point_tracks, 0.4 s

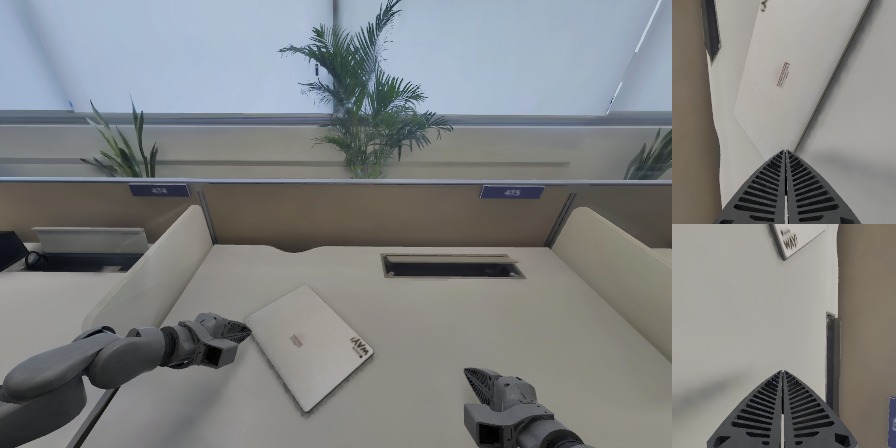R 302 334 608, -3 7 100, 1 -100 7, 0. L -237 284 714, 32 25 91, -23 96 -18, 0. Base. Camera 670, 0 -85 -53
0: (505.8, 404.8, 0.488)
1: (470.9, 377.6, 0.607)
2: (470.6, 368.4, 0.609)
10: (212.4, 338.0, 0.604)
11: (244.8, 335.9, 0.712)
12: (247.0, 328.1, 0.715)
base: (0.000, 0.000, 0.000)

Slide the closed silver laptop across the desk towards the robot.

0: (505.7, 405.0, 0.488)
1: (470.7, 377.7, 0.607)
2: (470.5, 368.5, 0.609)
10: (205.6, 305.5, 0.681)
11: (238.6, 314.2, 0.777)
12: (242.3, 307.9, 0.780)
